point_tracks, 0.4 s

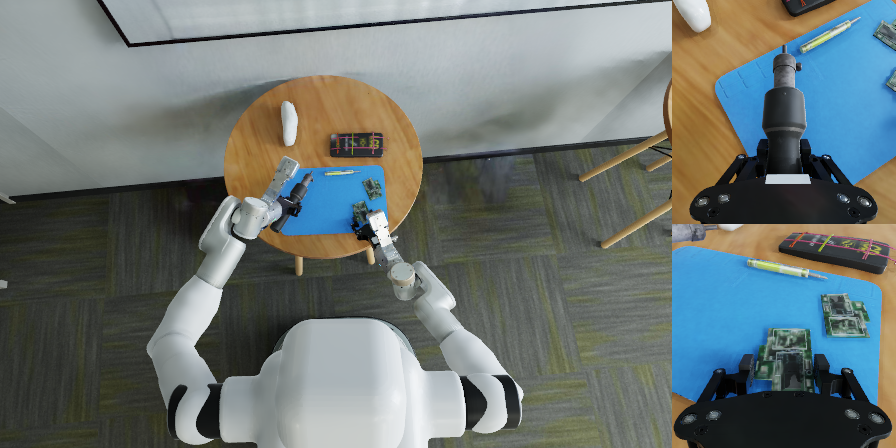R 80 -17 1369, -34 -63 69, 92 -39 10, 46. L -123 -59 1334, 28 -17 95, 88 44 -18, 29. Camera 1319, -2 -30 -95
0: (381.2, 246.0, 1.286)
1: (353.6, 222.5, 1.366)
2: (374.6, 213.7, 1.373)
10: (274.4, 209.1, 1.220)
11: (299.3, 206.8, 1.330)
12: (284.0, 199.2, 1.338)

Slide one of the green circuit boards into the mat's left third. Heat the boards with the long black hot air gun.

0: (364.8, 235.0, 1.291)
1: (337.3, 213.4, 1.370)
2: (355.9, 204.4, 1.378)
10: (274.6, 195.3, 1.190)
11: (294.6, 200.6, 1.303)
12: (288.8, 196.7, 1.308)
